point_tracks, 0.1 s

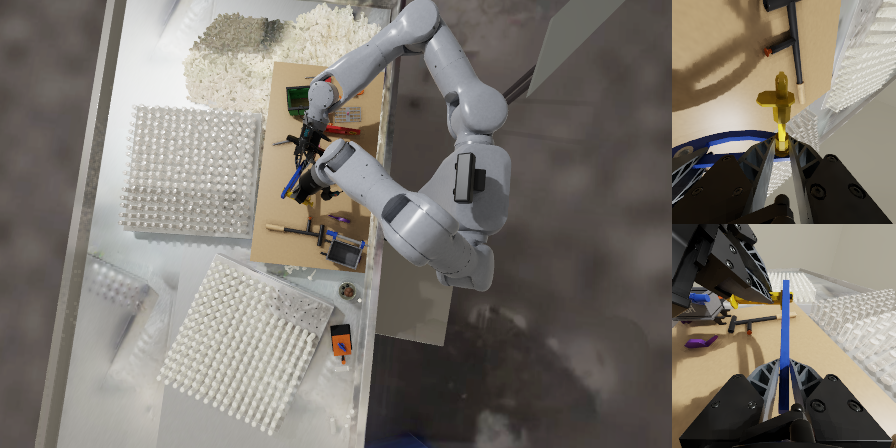R -122 -182 1034, -36 82 44, -91 -42 3, 10. L -141 -98 979, -63 26 73, -36 74 -57, 14. Camera 1167, 0 -7 -100
0: (311.6, 135.9, 0.981)
1: (303.8, 171.6, 1.033)
2: (295.8, 167.9, 1.034)
10: (313.3, 179.4, 0.891)
11: (289.2, 196.9, 0.969)
12: (294.0, 189.5, 0.989)

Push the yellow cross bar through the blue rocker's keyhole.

0: (311.7, 136.0, 0.981)
1: (302.6, 171.0, 1.034)
2: (297.2, 168.6, 1.035)
10: (313.2, 179.4, 0.891)
11: (290.0, 194.9, 0.974)
12: (292.8, 190.6, 0.985)
